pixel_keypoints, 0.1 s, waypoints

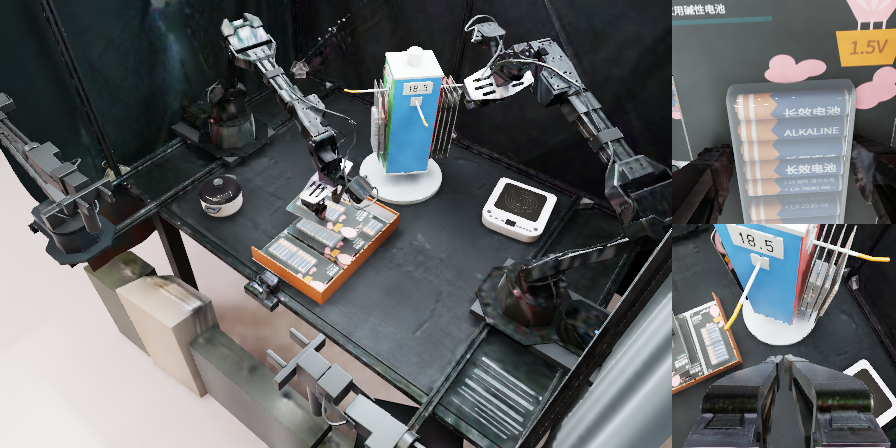R 285 -251 1073, -27 17 95, 89 -32 32, 0. L -17 -37 1210, 7 67 74, -57 64 -52, 50. Camera 963, 0 -69 -73

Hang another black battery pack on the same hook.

R667286500631324500639320500 L465389502482459497493432490
